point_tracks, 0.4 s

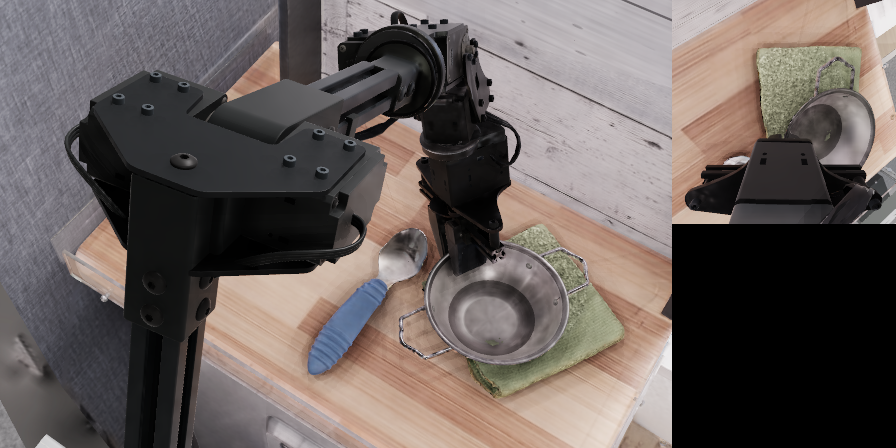R 89 21 664, 17 79 58, 41 48 -78, 5. Camera 599, 0 -55 -83
0: (445.1, 105.8, 0.594)
1: (453.9, 244.6, 0.674)
2: (472.3, 263.0, 0.654)

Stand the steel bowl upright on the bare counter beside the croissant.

0: (446.4, 77.9, 0.572)
1: (457.3, 226.8, 0.650)
2: (472.4, 241.2, 0.635)
